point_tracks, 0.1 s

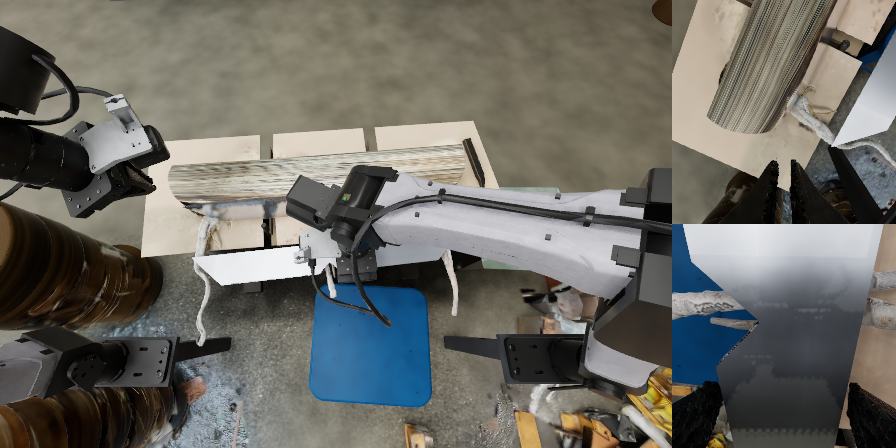R 34 61 542, 2 34 94, -9 -94 34, 76. L -285 -57 407, 21 10 97, 49 85 -19, 11. Camera 1065, 0 -35 -94
0: (355.5, 237.1, 0.430)
1: (355.6, 279.1, 0.526)
2: (350.3, 232.0, 0.559)
10: (43.7, 159.7, 0.291)
11: (148.3, 194.5, 0.404)
12: (141.0, 177.7, 0.410)

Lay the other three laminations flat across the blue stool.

0: (355.4, 237.1, 0.430)
1: (355.5, 279.2, 0.526)
2: (350.2, 231.9, 0.559)
10: (43.6, 159.6, 0.290)
11: (148.2, 194.3, 0.404)
12: (140.9, 177.6, 0.410)
